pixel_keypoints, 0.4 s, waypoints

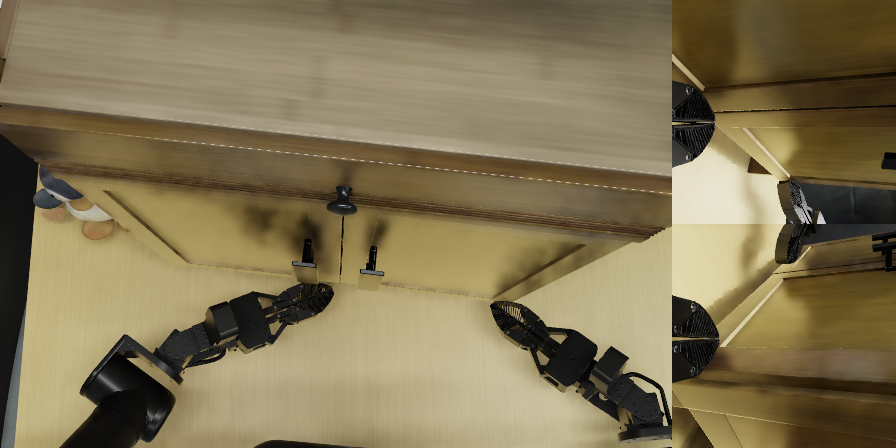R 255 135 1096, -73 -55 39, 65 -74 18, 0. L -18 111 1104, 90 -32 31, 39 90 -22, 0. Camera 1199, 0 -23 -97

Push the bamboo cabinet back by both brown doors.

R724695499655631499663616499 L424637498496605498492588498
